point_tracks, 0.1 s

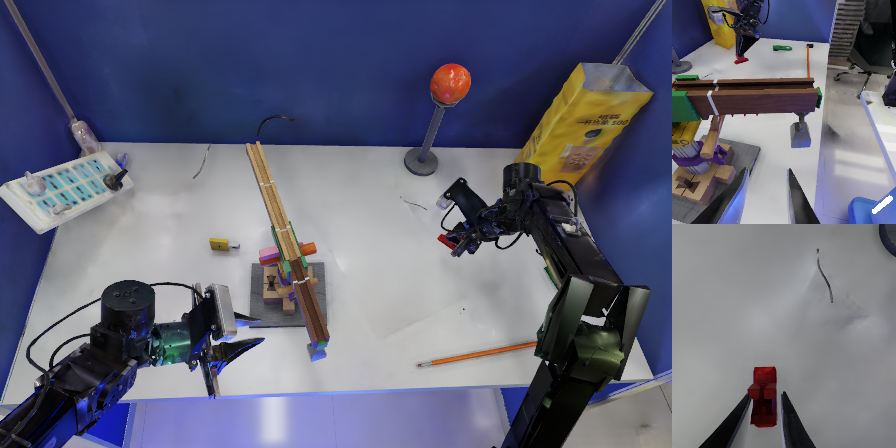R 238 23 924, -43 20 88, 66 -59 46, 18. L -122 160 679, 86 -2 51, 31 82 -49, 23. Camera 853, 8 -54 -84
0: (496.8, 223.1, 0.819)
1: (447.7, 241.0, 0.915)
2: (457.9, 229.6, 0.933)
10: (170.1, 343.4, 0.618)
11: (257.3, 344.9, 0.669)
12: (251.0, 317.9, 0.690)

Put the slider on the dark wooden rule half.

0: (477.6, 225.1, 0.784)
1: (433.3, 243.8, 0.885)
2: (441.5, 236.6, 0.897)
10: (170.1, 343.3, 0.618)
11: (257.3, 345.1, 0.668)
12: (250.9, 317.5, 0.690)
